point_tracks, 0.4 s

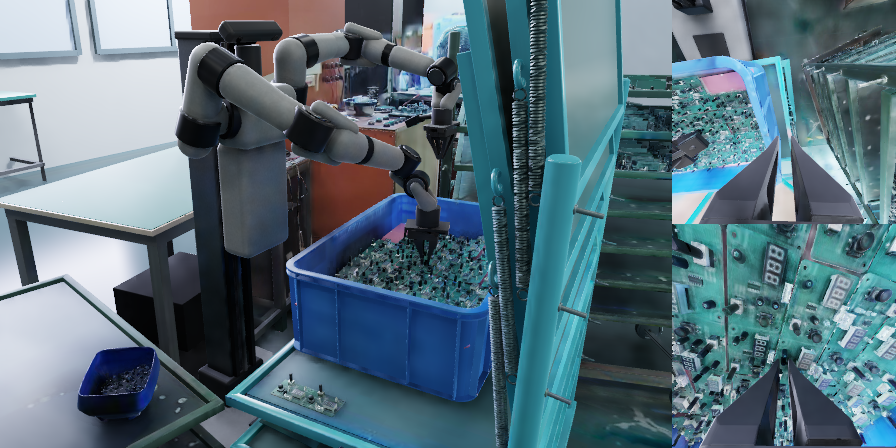R 217 87 1334, 0 95 32, 97 8 -23, 10. L 299 -197 1569, 3 93 36, 62 -30 72, 14. Camera 666, 0 -94 -34
0: (428.0, 212.5, 1.296)
1: (419.3, 259.1, 1.338)
2: (431.8, 260.2, 1.331)
10: (442.2, 112.8, 1.526)
11: (443.5, 153.8, 1.582)
12: (437.8, 156.3, 1.557)

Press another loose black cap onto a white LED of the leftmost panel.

0: (428.4, 205.9, 1.289)
1: (421.8, 253.1, 1.330)
2: (430.3, 253.8, 1.326)
10: (442.2, 112.8, 1.526)
11: (443.4, 153.8, 1.582)
12: (437.8, 156.3, 1.557)
